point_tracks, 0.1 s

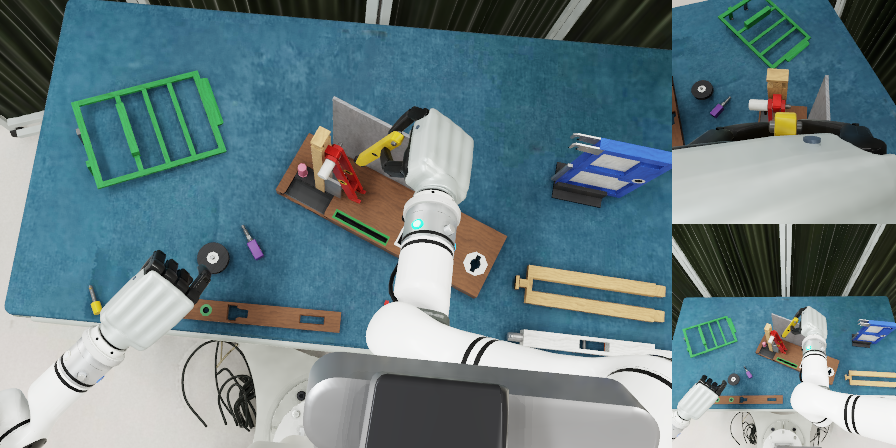R 67 -104 815, -63 -17 76, 43 -89 16, 11, tips -9 84 130, -7 120 136, -15 90 84, -33 89 79, -52 94 76. L -200 70 888, 36 -44 82, 69 -47 -55, 23, tips -7 70 135, -5 116 141, 6 84 87, 23 85 82, 42 91 79. Camera 1118, 0 -21 -98
0: (458.4, 151.3, 0.723)
1: (382.0, 154.4, 0.812)
2: (392.1, 133.5, 0.817)
3: (-0.009, 0.084, 0.130)
4: (-0.007, 0.120, 0.136)
5: (-0.015, 0.090, 0.084)
6: (-0.033, 0.089, 0.079)
7: (-0.052, 0.094, 0.076)
10: (143.0, 322.1, 0.789)
11: (203.5, 267.1, 0.876)
12: (186.3, 280.0, 0.900)
13: (-0.007, 0.070, 0.135)
14: (-0.005, 0.116, 0.141)
15: (0.006, 0.084, 0.087)
16: (0.023, 0.085, 0.082)
17: (0.042, 0.091, 0.079)

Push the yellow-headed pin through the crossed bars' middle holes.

0: (435.0, 160.3, 0.737)
1: (368.3, 158.6, 0.832)
2: (375.7, 146.2, 0.835)
10: (131.0, 315.3, 0.793)
11: (193.2, 260.7, 0.879)
12: (177.5, 280.3, 0.907)
13: (-0.007, 0.070, 0.134)
